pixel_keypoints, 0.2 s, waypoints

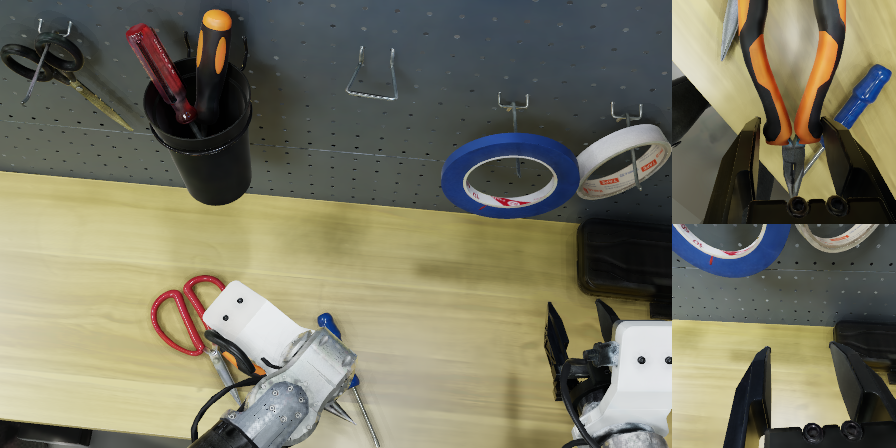R 215 83 654, -5 -71 70, 100 -4 3, 40. L -41 160 758, -14 28 95, 64 -71 30, 41. Camera 826, 0 -37 -93

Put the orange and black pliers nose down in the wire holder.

R779820499703640499773634499 L474713496475702494448749501
